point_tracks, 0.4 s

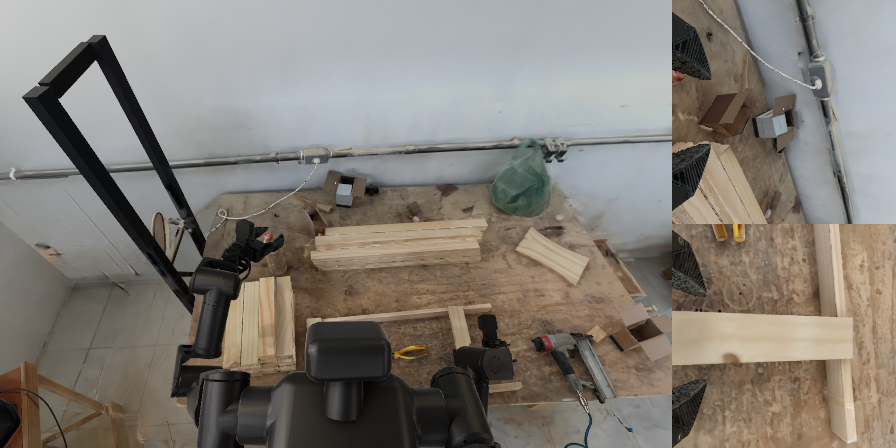R 466 451 1215, 0 26 97, 100 0 0, 76. L -223 30 1257, 40 -38 83, 89 36 -26, 60. Camera 1308, 1 -63 -78
0: (482.1, 355.3, 1.099)
1: (454.5, 351.6, 1.215)
2: (481.6, 351.7, 1.215)
10: (255.4, 246.5, 1.157)
11: (284.3, 236.2, 1.247)
12: (265.7, 228.1, 1.267)

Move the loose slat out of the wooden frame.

0: (480.7, 355.4, 1.110)
1: (453.4, 351.7, 1.226)
2: (480.3, 351.9, 1.226)
10: (255.4, 246.4, 1.157)
11: (284.3, 236.2, 1.246)
12: (265.7, 228.1, 1.267)
